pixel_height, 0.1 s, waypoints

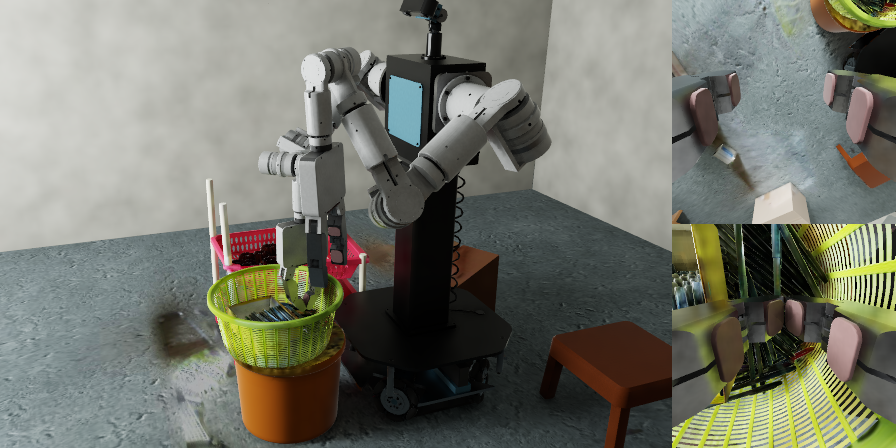R -98 915 1761, 0 100 0, 85 0 52, 16. L -14 600 1335, 5 100 1, 40 -3 92, 102. Camera 1273, 0 34 94, 100 0 0

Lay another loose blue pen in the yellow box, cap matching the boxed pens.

R301309353500499501513 L330271673500500500500
